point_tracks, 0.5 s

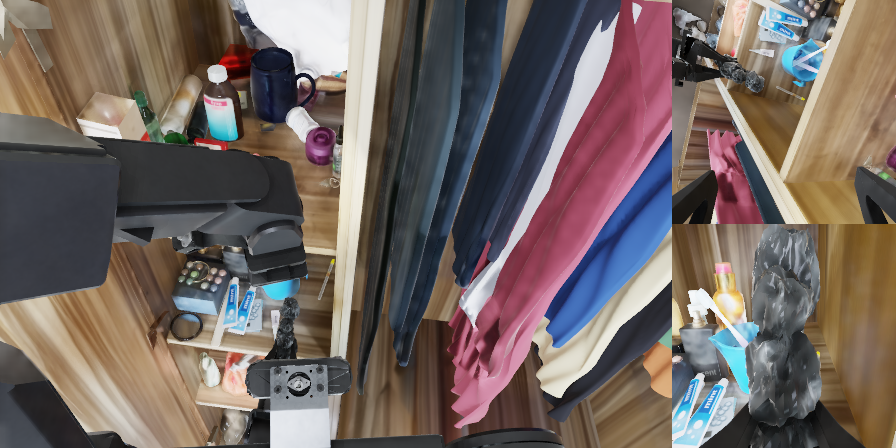R -97 231 907, 10 -76 64, 99 14 0, 24. L -88 26 623, -13 29 95, -24 -94 26, 79. Camera 977, 3 -66 -75
0: (273.8, 407.5, 0.830)
1: (274.0, 342.8, 0.907)
2: (296.8, 345.9, 0.907)
10: (269.3, 215.1, 0.509)
11: (262.0, 208.8, 0.635)
12: (277.2, 279.8, 0.610)

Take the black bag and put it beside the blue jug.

0: (282.4, 383.6, 0.901)
1: (294.7, 328.2, 0.982)
2: (304.0, 330.2, 0.980)
10: (269.3, 215.2, 0.509)
11: (261.8, 208.3, 0.636)
12: (277.2, 280.5, 0.610)
